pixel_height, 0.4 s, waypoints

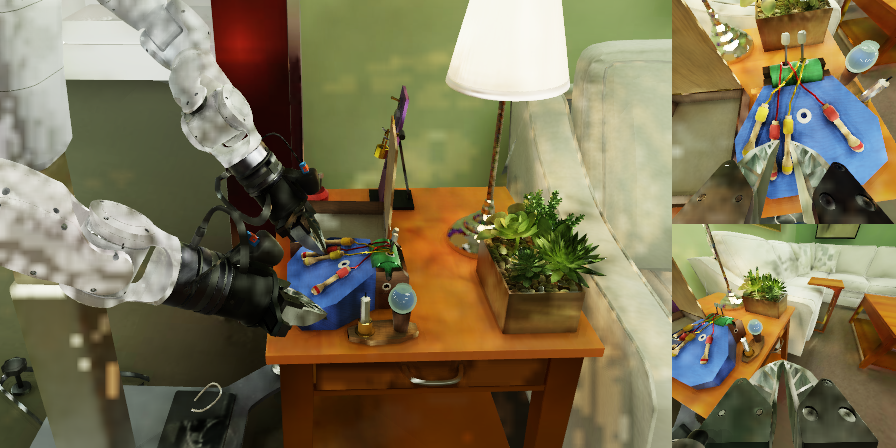R -28 530 696, 78 53 33, 39 0 -92, 7. L -31 601 1001, 57 82 -1, -10 6 -99, 14. Camera 681, 0 49 87, 100 0 0

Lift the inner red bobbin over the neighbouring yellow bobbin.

R314318151 L312238086502506501501
